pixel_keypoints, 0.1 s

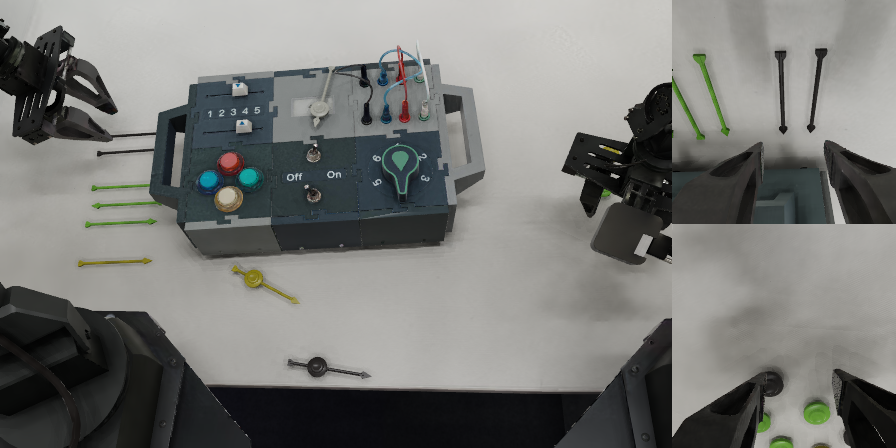R 321 -11 712, 8 45 89, -88 -38 27, 40. L -302 -134 812, 48 38 79, 0 -90 43, 39. Camera 706, -8 -44 -90

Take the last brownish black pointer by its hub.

R783420483775525482721487487 L198276451285329457275392453
